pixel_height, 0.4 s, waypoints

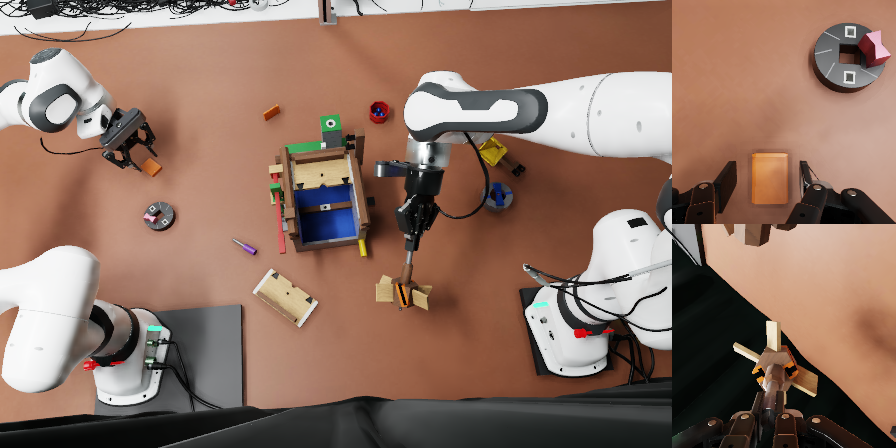R 152 933 301, -13 57 -81, 70 63 33, 13. L -537 1117 606, 27 94 -22, -64 0 -77, 56. Camera 1171, -1 94 35, 100 1 0

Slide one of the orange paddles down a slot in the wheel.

R412245238500500500487 L139155053503499504501
